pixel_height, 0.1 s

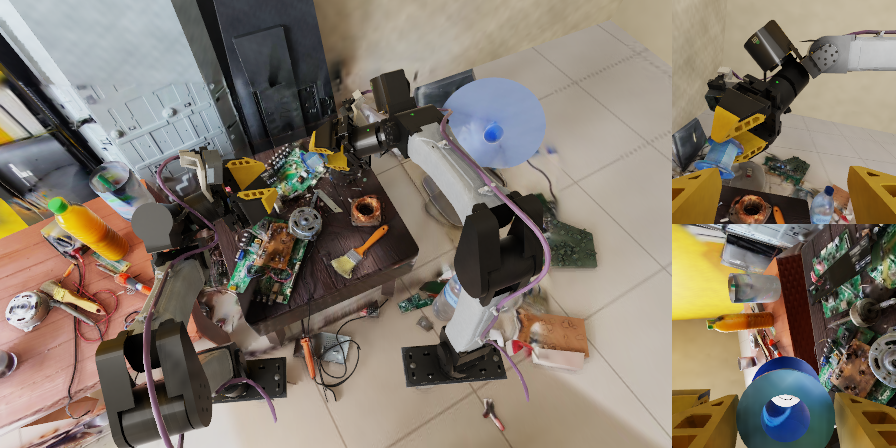R -39 600 485, -87 48 10, 49 87 8, 48. L -133 531 372, 90 -11 43, 40 -22 -89, 66. Camera 843, -1 88 47, 100 2 0

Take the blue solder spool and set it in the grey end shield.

R333150212514499476458 L263180311499498500501
